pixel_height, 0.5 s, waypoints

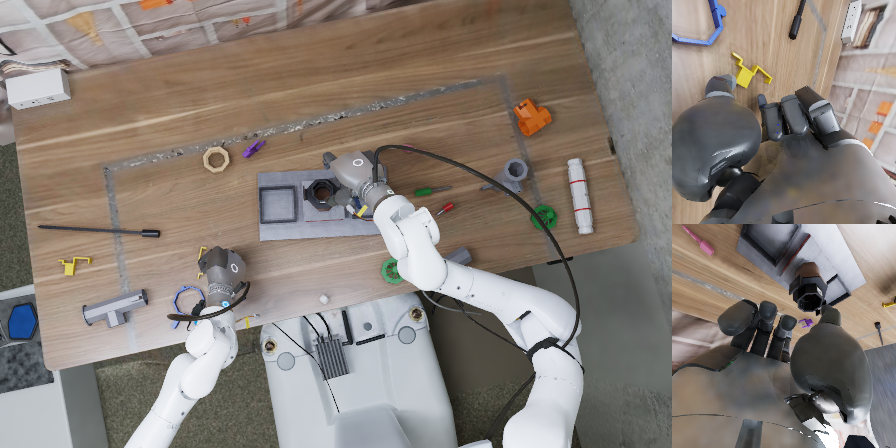R -7 1190 284, -24 97 -2, 3 -1 -100, 62, tips -58 -124 241, -56 -199 240, -11 -127 172, 11 -127 167, 23 -134 139. L -289 1346 114, -70 70 14, 19 -1 98, 39, tips -74 141 220, -75 193 222, -32 148 127, -13 151 125, 2 166 111. Camera 1384, 0 99 16, 100 0 0

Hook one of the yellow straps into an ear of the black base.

R333184194500500500502t500499500i500501500 L212270014500500500501
